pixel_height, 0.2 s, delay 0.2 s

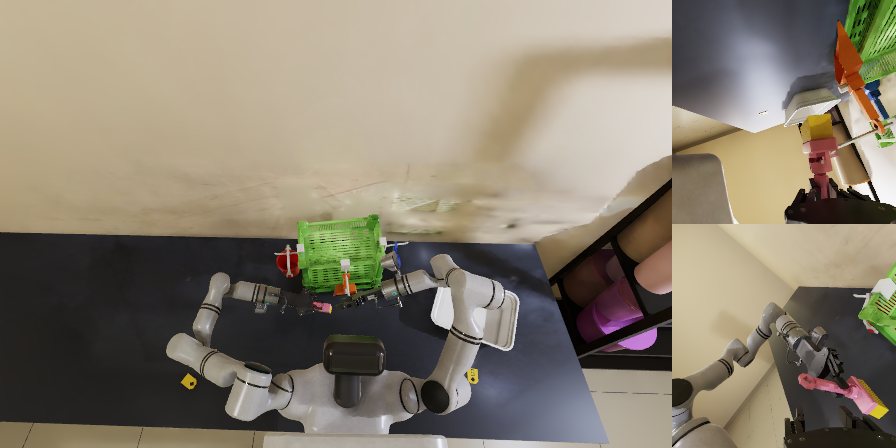R 13 1051 387, -91 39 -14, 23 76 61, 48. L -67 1122 409, 96 26 -10, 17 -29 94, 15. Camera 1422, -1 84 54, 100 1 0

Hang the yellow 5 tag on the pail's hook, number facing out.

R343304371500500500501 L342308226465476502485
